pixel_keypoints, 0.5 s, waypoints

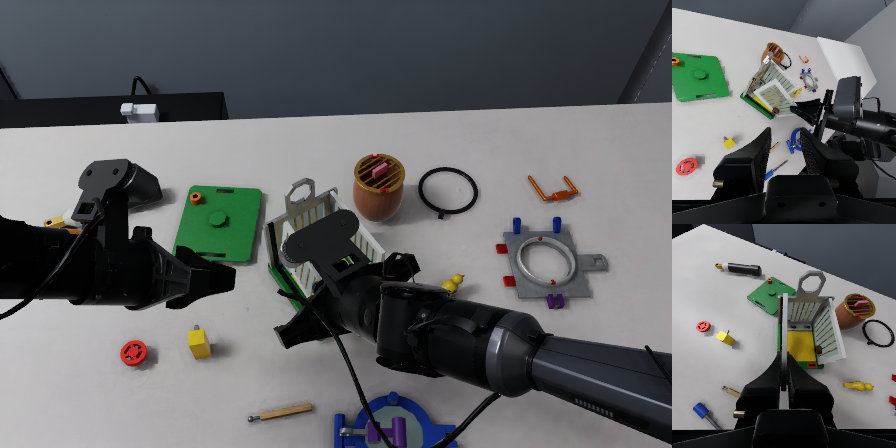R -12 73 664, -36 -4 93, 84 -44 31, 6. L -127 51 576, 65 11 76, 76 3 -65, 37. Camera 719, 0 -59 -81

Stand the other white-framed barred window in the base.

R527620526476602522490590520 L256568500392581497354573502
